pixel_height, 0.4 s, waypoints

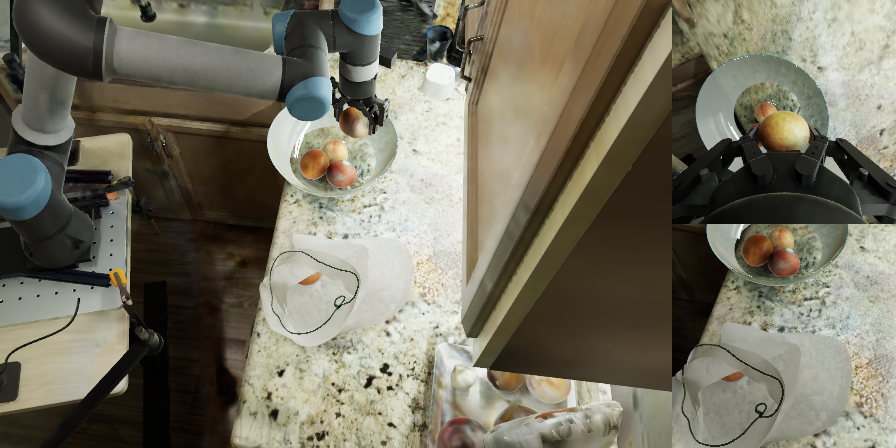R 42 956 845, -1 100 0, 87 0 -49, 71. Camera 1121, 0 85 52, 100 0 0

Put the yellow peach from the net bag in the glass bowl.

R356113152500502500499
